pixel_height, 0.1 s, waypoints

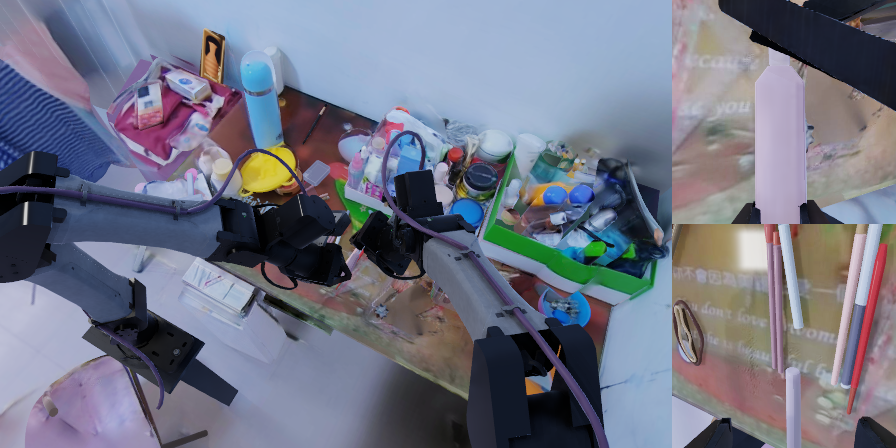R 51 687 349, -46 82 34, 72 57 -39, 41. L 11 688 293, 62 78 4, 74 -57 -37, 12. Camera 800, 0 87 50, 100 0 0

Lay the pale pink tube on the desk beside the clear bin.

R362248109498499500499 L343274114500501499493
